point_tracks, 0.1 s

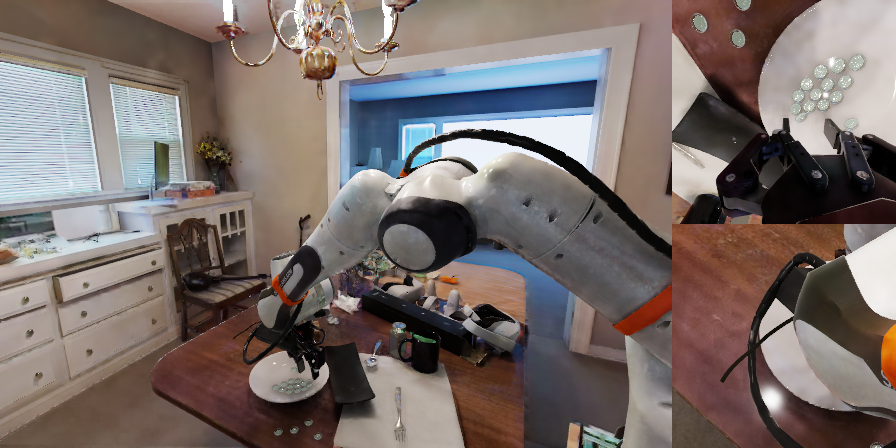R -75 405 893, 15 96 25, -78 -4 62, 50. Camera 621, 0 -98 -20
0: (300.7, 333.5, 0.863)
1: (318.0, 375.8, 0.872)
2: (299.5, 367.5, 0.915)

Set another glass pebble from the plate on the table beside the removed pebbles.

0: (302.1, 337.1, 0.865)
1: (319.1, 379.0, 0.875)
2: (300.5, 370.4, 0.919)
